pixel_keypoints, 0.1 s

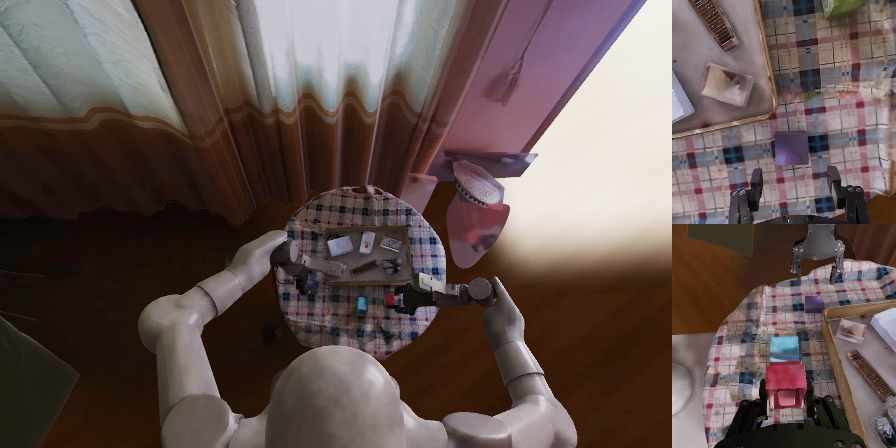R 168 227 1210, -87 17 46, 5 -90 43, 31. L -90 184 1317, 25 43 87, -13 90 -42, 61. Camera 1353, 2 -42 -91

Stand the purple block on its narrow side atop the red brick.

R596609501555623503556605498 L461568507471603509474571505
